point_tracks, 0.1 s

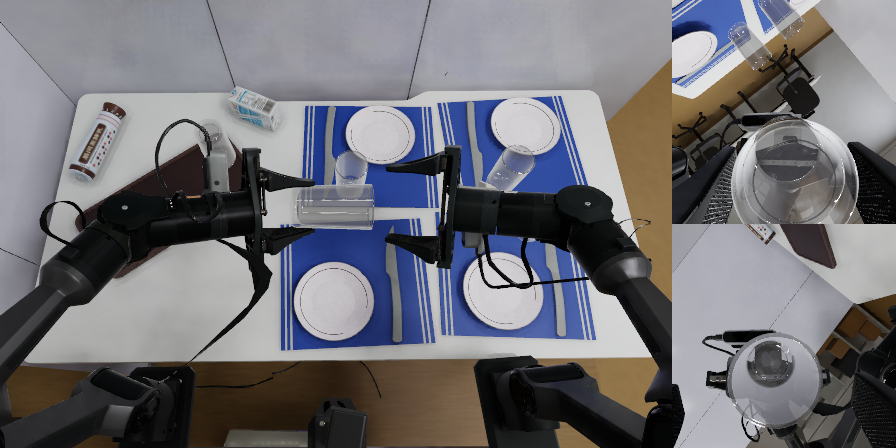R 83 -27 610, -94 -10 34, 1 95 31, 93. L -44 -24 614, 89 -12 44, 1 -96 -29, 59. Camera 863, 0 -36 -93
0: (488.4, 212.5, 0.570)
1: (397.9, 163.2, 0.592)
2: (395.0, 242.8, 0.628)
10: (216.1, 216.3, 0.561)
11: (303.7, 178.2, 0.602)
12: (304.1, 233.5, 0.625)

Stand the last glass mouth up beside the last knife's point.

0: (488.6, 212.4, 0.570)
1: (398.1, 163.0, 0.592)
2: (395.1, 242.7, 0.628)
10: (216.0, 215.5, 0.556)
11: (305.3, 192.2, 0.600)
12: (305.6, 218.6, 0.611)
